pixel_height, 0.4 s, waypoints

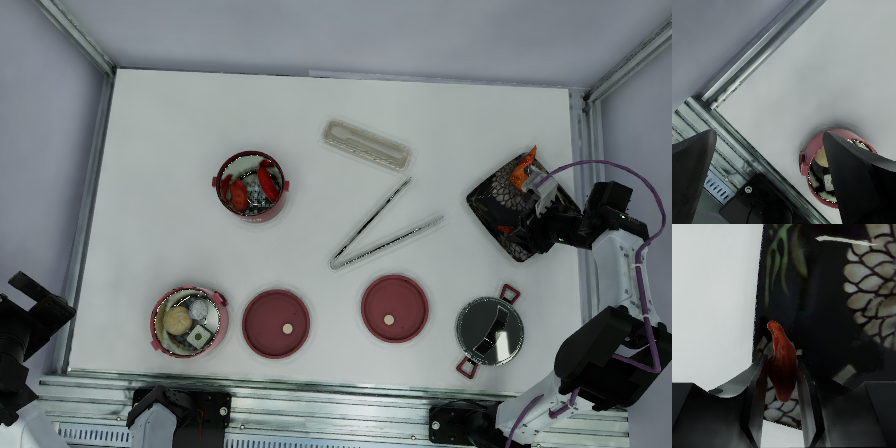R 385 960 186, -57 75 33, 71 25 66, 25. L -490 753 2, -43 77 47, 73 0 68, 90. Camera 1009, 0 98 21, 100 0 0

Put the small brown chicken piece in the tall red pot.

R497217110508493488475 L036319256500500500501
